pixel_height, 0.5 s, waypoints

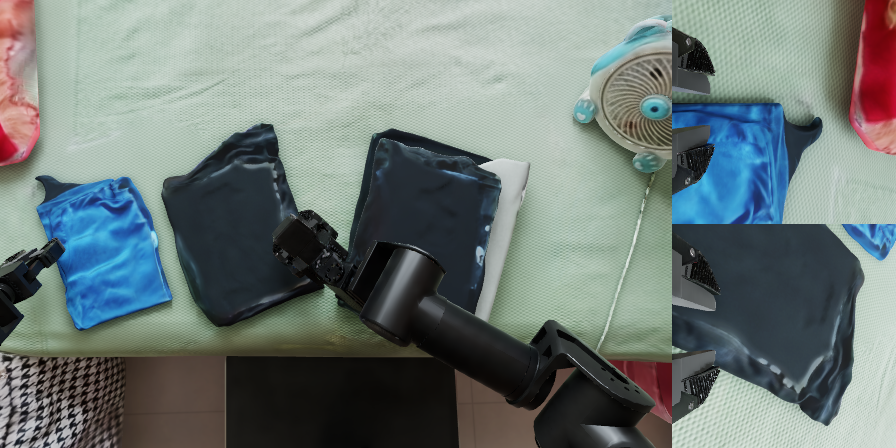R -102 831 77, -49 76 43, 66 0 75, 37. L -595 825 37, -20 84 50, 93 0 36, 29. Camera 871, -1 99 11, 100 1 0

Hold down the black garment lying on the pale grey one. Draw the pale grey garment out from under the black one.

R306226132498522503509 L085243110504524499502
